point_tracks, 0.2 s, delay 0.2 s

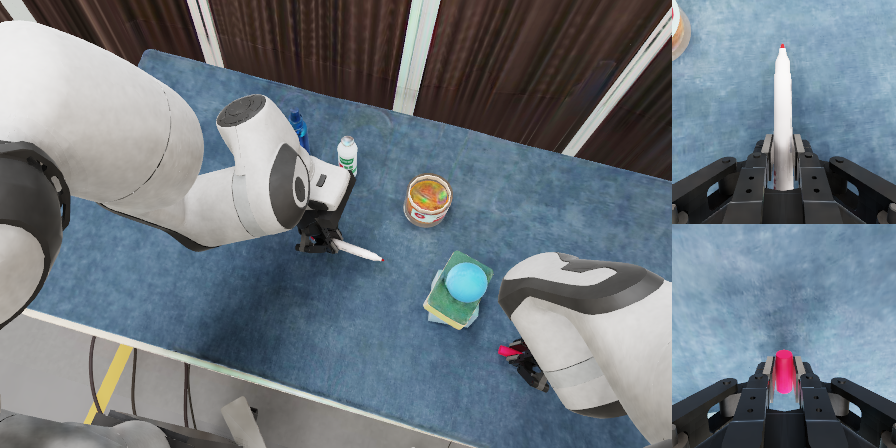R 297 209 804, -22 35 91, -35 84 -41, 15. L -7 29 880, 35 53 78, -36 84 -41, 15. Camera 860, 0 -43 -90
0: (566.9, 343.0, 0.695)
1: (521.4, 342.9, 0.811)
2: (517.2, 363.3, 0.797)
10: (305.6, 202.1, 0.787)
11: (328.6, 248.8, 0.873)
12: (335.8, 231.7, 0.887)

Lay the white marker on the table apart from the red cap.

0: (561.7, 347.8, 0.705)
1: (516.4, 350.7, 0.819)
2: (514.0, 362.6, 0.811)
10: (305.7, 210.2, 0.804)
11: (330.0, 250.9, 0.894)
12: (334.0, 241.4, 0.902)
